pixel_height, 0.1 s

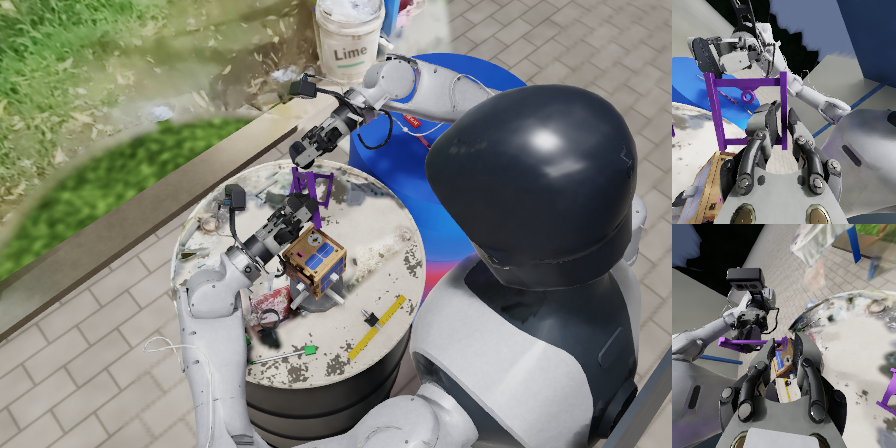R -71 889 683, -73 24 -64, -34 68 65, 24. L -45 872 571, 72 -24 64, 34 -69 -64, 8. Camera 1192, 0 86 52, 100 0 0

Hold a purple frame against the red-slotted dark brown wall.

R294166299499500500476 L310204320500500500492
